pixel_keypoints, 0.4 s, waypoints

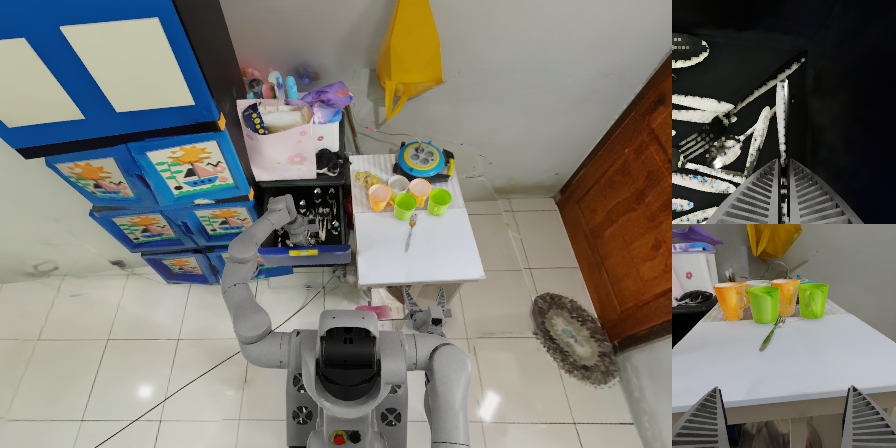R 306 230 1305, 5 -61 79, 100 4 -3, 119. L -126 115 1675, 23 57 79, 5 81 -59, 7. Camera 1290, -2 -52 -86

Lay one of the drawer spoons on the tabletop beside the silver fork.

L456487423469510432468506427
